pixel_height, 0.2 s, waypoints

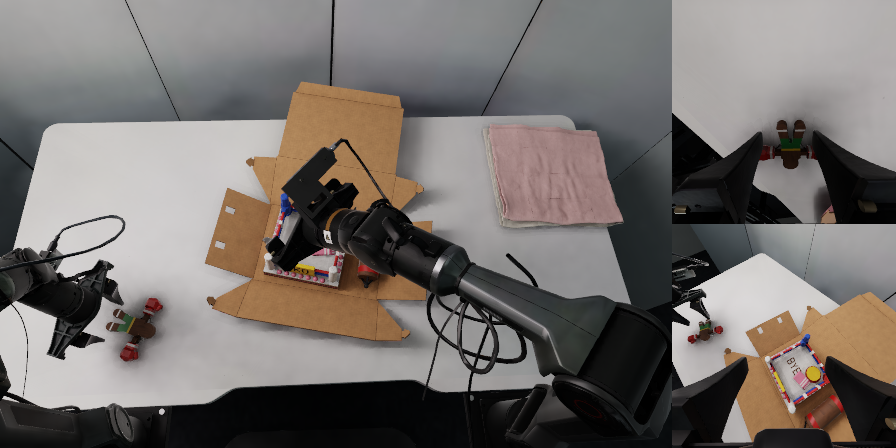R -44 653 299, -51 74 43, 64 0 76, 99. L -381 817 177, 12 99 -4, 29 0 96, 63. Camera 859, 3 91 41, 100 -3 0

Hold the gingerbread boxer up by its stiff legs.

R294220205500500500501 L109319030503500501501
